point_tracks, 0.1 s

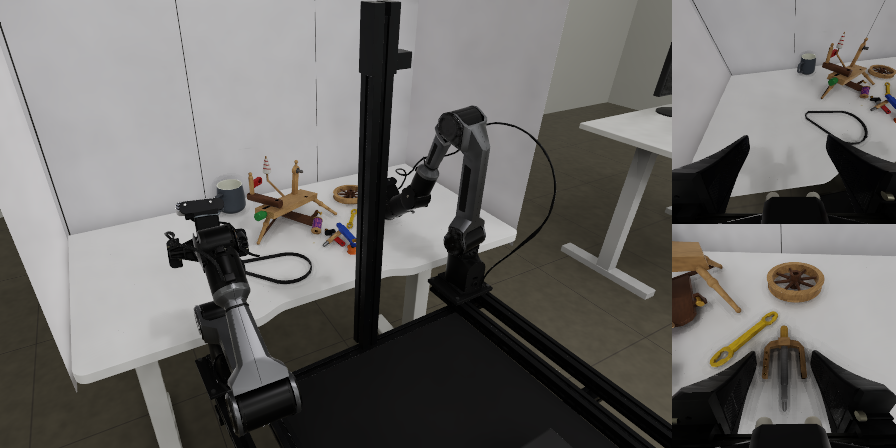R 121 -27 1410, -42 21 88, 85 -26 46, 67. L -265 50 940, -33 8 94, 93 -14 34, 100. Camera 705, 0 -87 -50
0: (396.3, 206.0, 1.304)
1: (363.8, 218.9, 1.390)
2: (386.7, 211.9, 1.430)
10: (211.2, 246.2, 0.827)
11: (236.1, 243.7, 0.961)
12: (176.3, 253.1, 0.920)

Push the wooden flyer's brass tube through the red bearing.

0: (396.4, 207.0, 1.308)
1: (363.9, 220.1, 1.393)
2: (387.1, 213.2, 1.434)
10: (211.2, 246.1, 0.827)
11: (236.2, 243.6, 0.961)
12: (176.3, 253.1, 0.920)
